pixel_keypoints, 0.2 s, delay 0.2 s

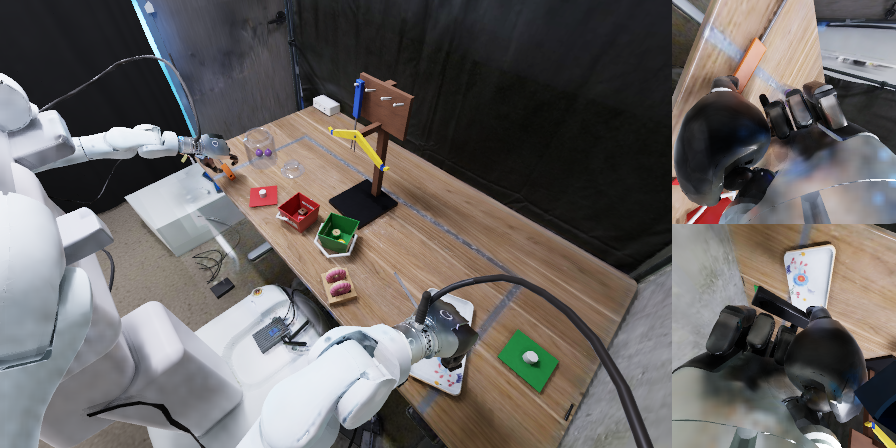R 188 211 551, 22 57 79, -92 38 -3, 22, tips -21 -145 243, -21 -179 244, -5 -142 145, 21 -138 143, 37 -147 131. L -430 -224 1107, -12 26 96, 75 -60 26, 39, tips -45 142 232, -45 193 230, -20 154 132, 0 156 130, 15 166 116. Camera 750, -1 -65 -76

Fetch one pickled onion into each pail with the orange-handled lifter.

R600632500600658500591665501t500500500i500500500 L385400528397417523388426526t501503499i502496499m500500500r500500500
